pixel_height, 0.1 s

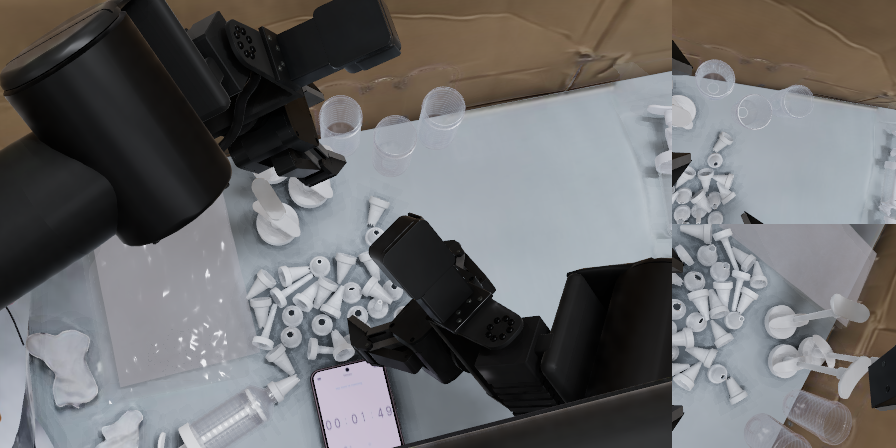R 52 825 130, -42 80 42, 70 0 71, 87. L -16 735 253, 40 91 14, 31 0 -95, 53. Camera 921, 0 97 23, 100 0 0

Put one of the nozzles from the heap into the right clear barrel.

R389262097504506503488 L283140188500500499501
